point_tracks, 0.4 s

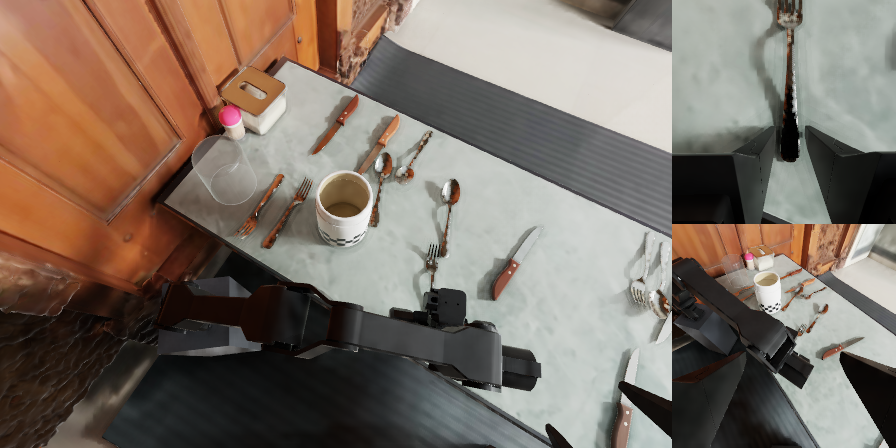R 250 184 328, -32 -41 86, 91 -38 16, 86. L 188 192 673, 5 -2 100, 99 14 -4, 27. Camera 710, 0 -37 -93
0: (771.9, 577.4, 0.225)
1: (550.7, 442.1, 0.319)
2: (638.1, 390.7, 0.336)
10: (448.1, 344.0, 0.553)
11: (442.9, 323.3, 0.672)
12: (419.1, 319.6, 0.674)

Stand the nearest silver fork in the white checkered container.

0: (772.0, 577.4, 0.225)
1: (550.7, 442.1, 0.319)
2: (638.1, 390.7, 0.336)
10: (448.5, 344.1, 0.553)
11: (442.7, 323.2, 0.672)
12: (419.4, 319.6, 0.673)
